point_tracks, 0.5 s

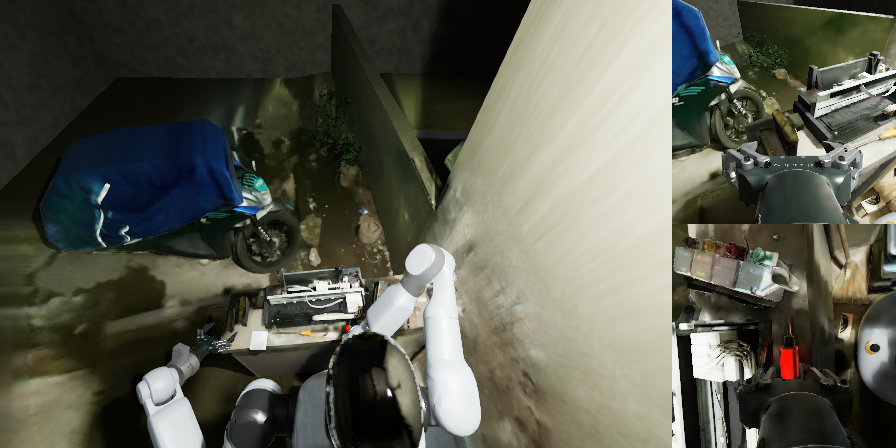R 68 457 1174, -5 25 97, 5 97 -24, 28. L -430 403 1058, 28 -25 93, 94 29 -20, 102. Camera 1226, 3 -62 -79
0: (354.9, 332.9, 1.058)
1: (351.2, 323.0, 1.180)
2: (351.9, 334.8, 1.168)
10: (204.0, 347.4, 0.946)
11: (239.7, 332.4, 1.045)
12: (213.2, 321.2, 1.070)

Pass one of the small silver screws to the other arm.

0: (354.8, 333.0, 1.058)
1: (351.0, 321.1, 1.182)
2: (351.9, 336.6, 1.167)
